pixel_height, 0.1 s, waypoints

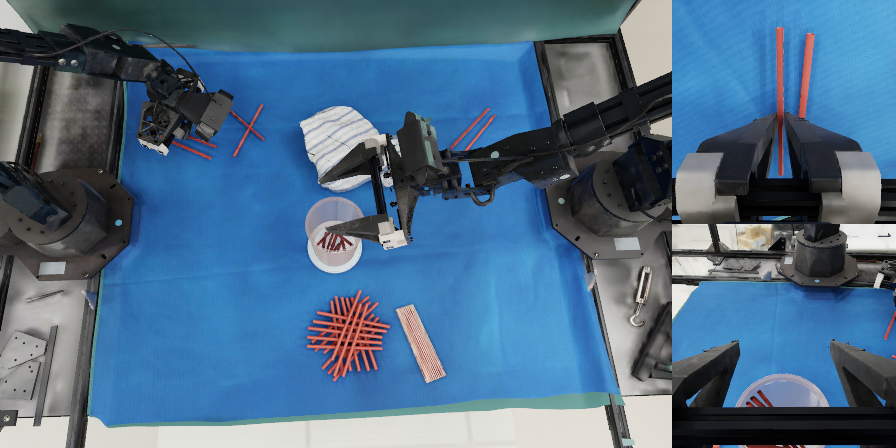R -2 586 225, -96 24 -13, -13 1 99, 67. L -281 766 436, 0 100 0, -38 0 -93, 3. Camera 795, 1 95 32, 100 -1 0

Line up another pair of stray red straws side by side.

R331205209501498500501 L183135023499505501497
